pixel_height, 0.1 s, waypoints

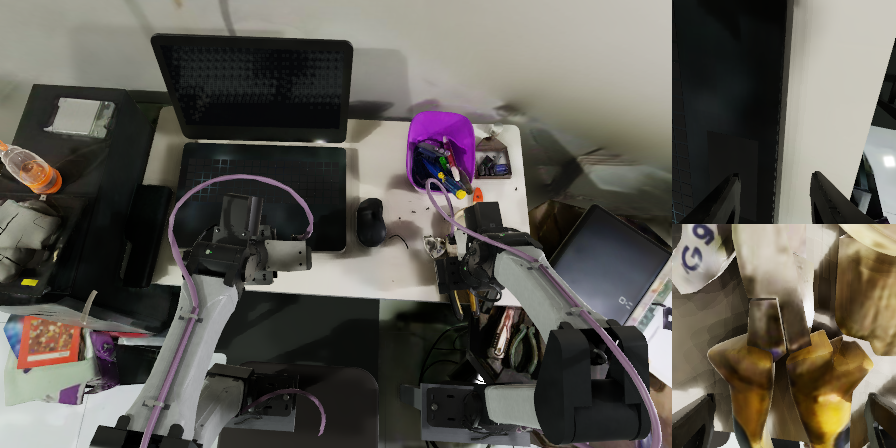R 272 864 177, 1 100 1, 100 -1 7, 77. L -125 768 212, 13 93 33, 4 33 -94, 35. Camera 1003, 1 94 33, 100 -1 0

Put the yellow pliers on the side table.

R459281132498500501495 L267252236501501500501
